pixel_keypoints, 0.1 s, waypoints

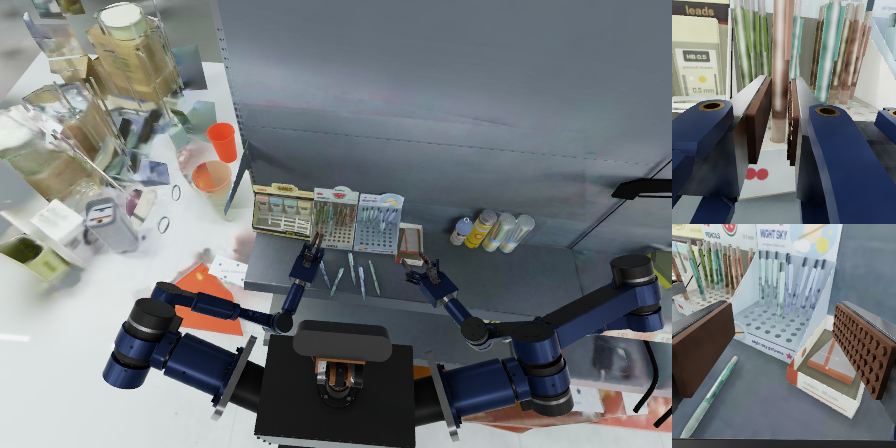R 248 112 1267, -43 -60 68, 90 -35 26, 59. L -61 49 1394, 32 -81 49, 95 29 -15, 11. Camera 1272, 2 -54 -84

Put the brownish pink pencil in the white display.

R598590500565559500587544501 L470565495488525496477520497
